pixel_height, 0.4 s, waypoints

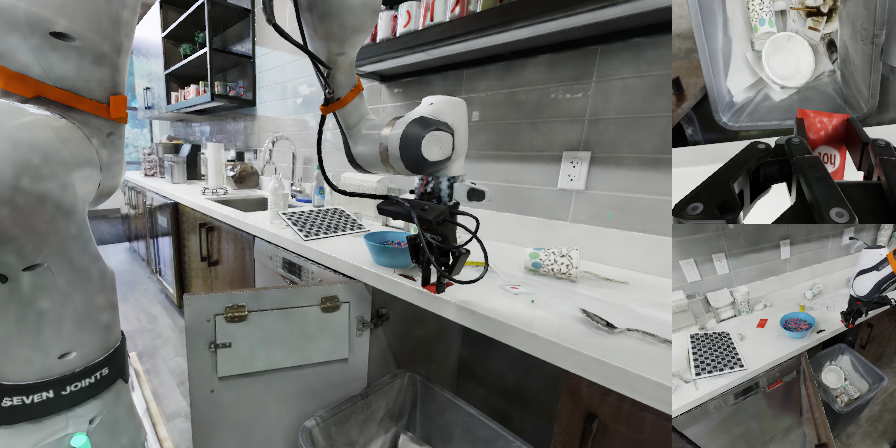R 201 249 616, 4 100 3, -53 0 85, 34. Camera 290, 1 21 98, 100 -3 0

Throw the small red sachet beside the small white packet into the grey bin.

R419287056501489497466
